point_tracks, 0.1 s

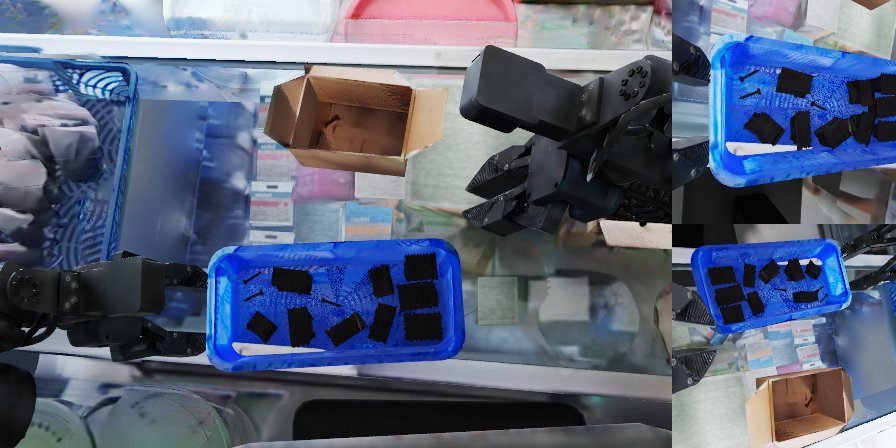R 137 -20 724, -37 21 91, 22 -93 31, 20. L -144 99 861, 60 15 78, 4 98 -22, 47. Camera 860, -13 -21 -97
0: (563.8, 166.8, 0.615)
1: (479.1, 222.1, 0.718)
2: (486.1, 183.3, 0.730)
10: (118.4, 305.6, 0.767)
11: (207.1, 342.9, 0.854)
12: (206.9, 283.0, 0.868)

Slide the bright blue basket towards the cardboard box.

0: (542.6, 167.7, 0.622)
1: (463.7, 226.6, 0.724)
2: (469.5, 188.0, 0.737)
10: (130.2, 303.8, 0.764)
11: (218.4, 340.7, 0.851)
12: (218.1, 280.9, 0.864)
